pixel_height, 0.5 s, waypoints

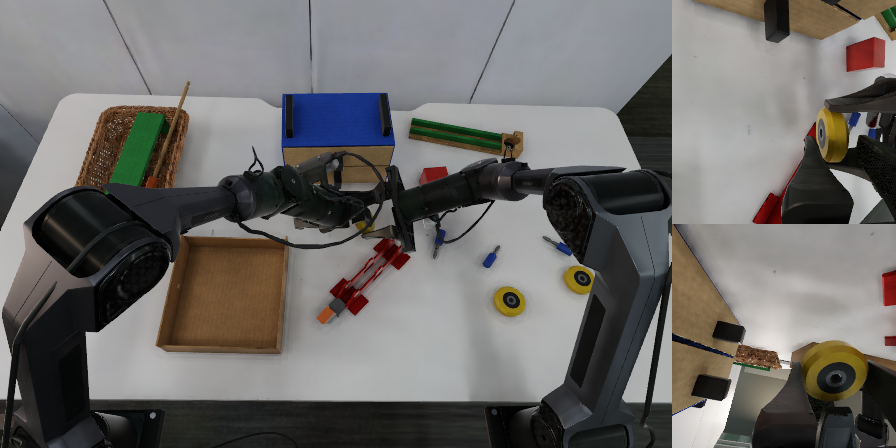R 82 663 368, -82 58 -1, 16 20 -97, 58. L 56 642 361, 55 79 27, 82 -58 2, 40. Camera 733, 3 88 47, 100 -3 0

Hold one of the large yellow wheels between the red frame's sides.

R367220070500500500459 L357218088500501499460
